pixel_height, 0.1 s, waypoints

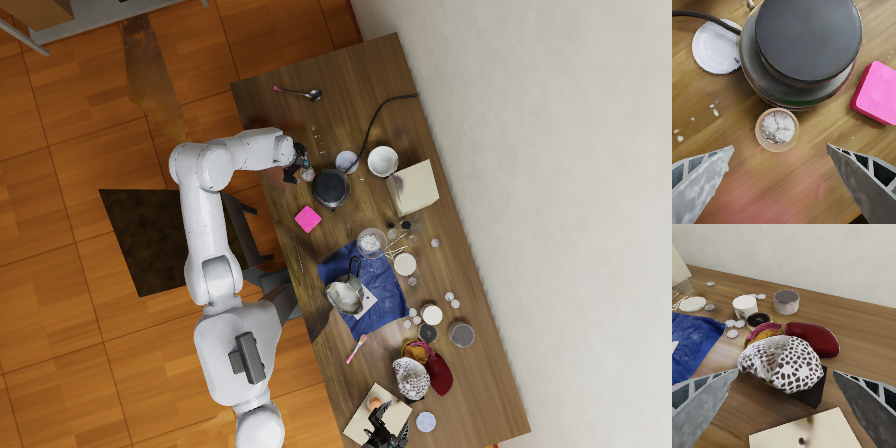R 206 1258 -557, 62 61 50, 63 0 -78, 82. L -131 1343 270, 24 97 -7, -28 0 -96, 81. Camera 1450, 0 100 5, 100 0 0

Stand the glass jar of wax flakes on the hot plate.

L303171075500500500495
